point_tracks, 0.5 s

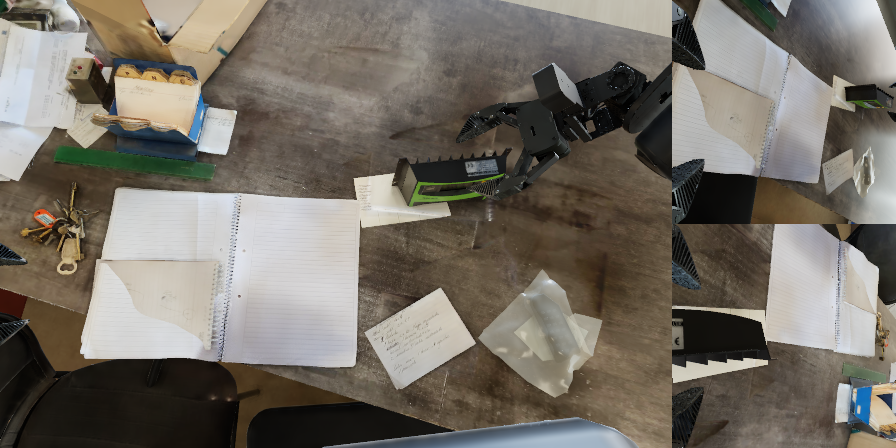R 199 -92 774, -74 31 59, -11 -93 35, 84. L -410 92 641, 74 4 68, 26 90 -34, 80. Camera 800, 0 -35 -94
0: (529.4, 137.5, 0.703)
1: (463.7, 196.9, 0.756)
2: (451.2, 140.5, 0.793)
10: (-83.8, 297.7, 0.560)
11: (36.1, 327.7, 0.624)
12: (32.6, 257.5, 0.658)

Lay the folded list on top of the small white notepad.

0: (543.3, 120.7, 0.662)
1: (473.3, 185.2, 0.715)
2: (459.2, 125.9, 0.752)
10: (-83.7, 297.7, 0.560)
11: (36.1, 327.9, 0.624)
12: (32.7, 257.3, 0.658)
